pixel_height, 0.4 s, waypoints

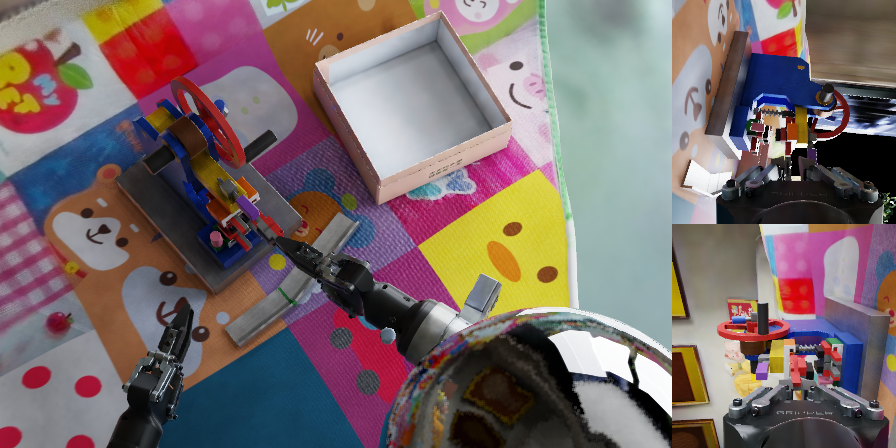R -59 986 389, -82 9 57, 6 100 -7, 10. L -167 989 304, 30 4 95, -7 -100 6, 17. Camera 1113, 0 92 39, 100 0 0

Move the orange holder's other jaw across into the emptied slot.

R281238126500501500490 L186315125500500500499
